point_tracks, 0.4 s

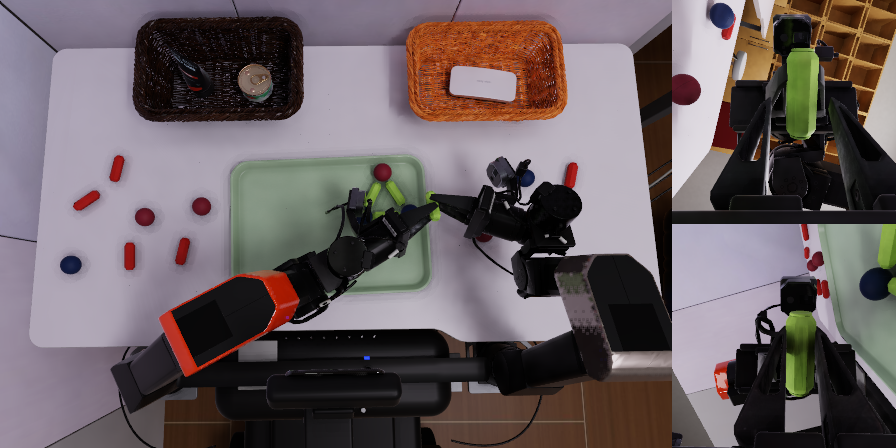R 168 -39 765, -93 -30 21, 7 40 91, 17. L 158 -19 757, 85 -51 16, -7 -40 -92, 36. Camera 874, 0 -15 -99
0: (507.3, 222.3, 0.740)
1: (437.1, 196.2, 0.748)
2: (434.3, 206.0, 0.782)
10: (370.6, 249.5, 0.738)
11: (432.6, 205.3, 0.731)
12: (428.5, 219.4, 0.783)

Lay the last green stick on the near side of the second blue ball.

0: (507.4, 222.2, 0.740)
1: (436.4, 198.5, 0.755)
2: (434.9, 203.8, 0.774)
10: (370.3, 248.7, 0.739)
11: (432.1, 204.3, 0.732)
12: (427.9, 218.4, 0.784)
